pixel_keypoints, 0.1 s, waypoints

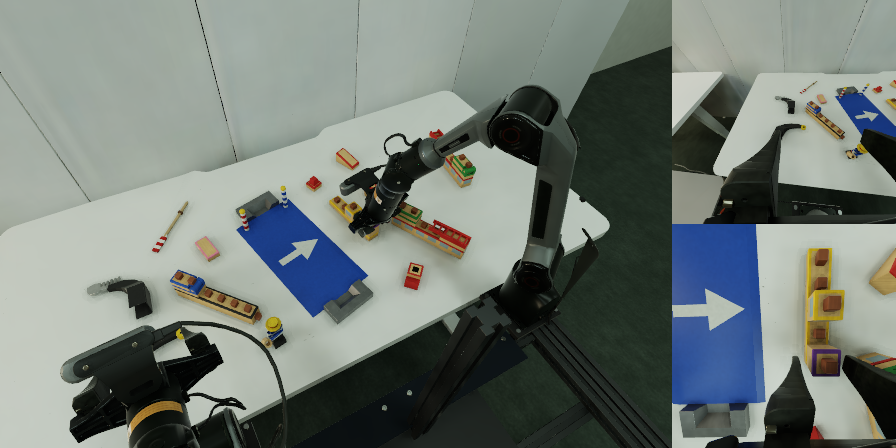R 85 2 974, -16 46 87, 77 -49 40, 57. L -247 172 525, -49 -23 84, 84 -39 38, 100. Camera 804, 0 -63 -78

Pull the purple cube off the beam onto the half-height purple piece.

R547464509521514507547489509 L322783500
